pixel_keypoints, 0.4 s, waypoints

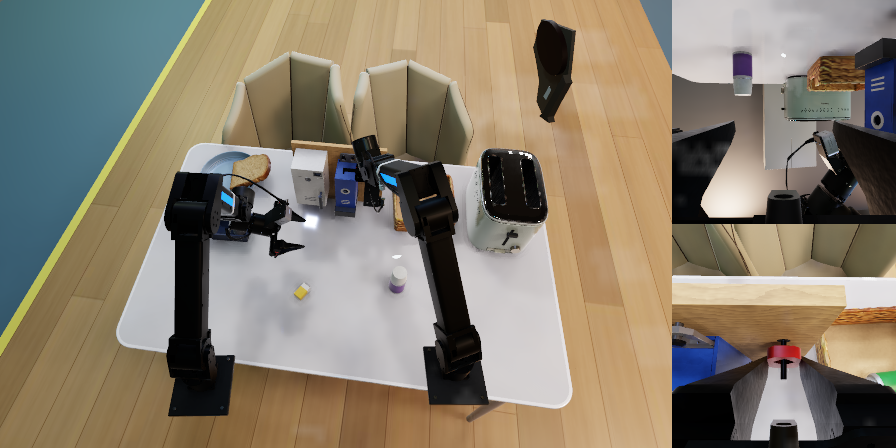R 115 -154 1173, 12 -12 99, 99 10 -11, 28. L -99 26 1112, 92 20 33, 0 -85 53, 83. Camera 1101, -3 -53 -84

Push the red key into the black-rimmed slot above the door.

R537427484534427484541428487 L423501500466489502464540498
